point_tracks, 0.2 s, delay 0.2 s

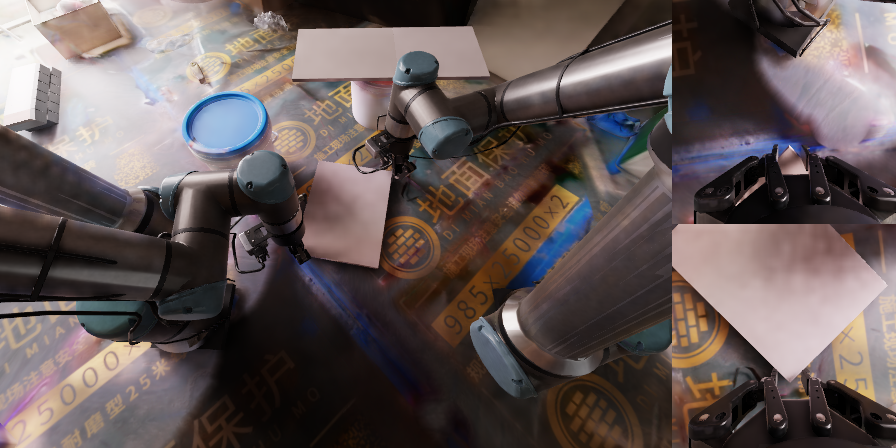R 152 -146 756, 3 42 91, -55 -75 37, 42. L -99 64 661, 1 44 90, -55 -75 37, 41. Camera 651, -2 -43 -90
0: (397.6, 142.8, 0.648)
1: (396.6, 180.0, 0.745)
2: (383.2, 165.2, 0.768)
10: (287.5, 229.4, 0.553)
11: (290.0, 240.2, 0.672)
12: (302.1, 259.5, 0.650)

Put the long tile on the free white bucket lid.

0: (394.9, 141.7, 0.649)
1: (393.8, 179.4, 0.746)
2: (381.4, 164.5, 0.769)
10: (281.9, 220.1, 0.560)
11: (286.4, 231.7, 0.680)
12: (297.0, 251.1, 0.657)
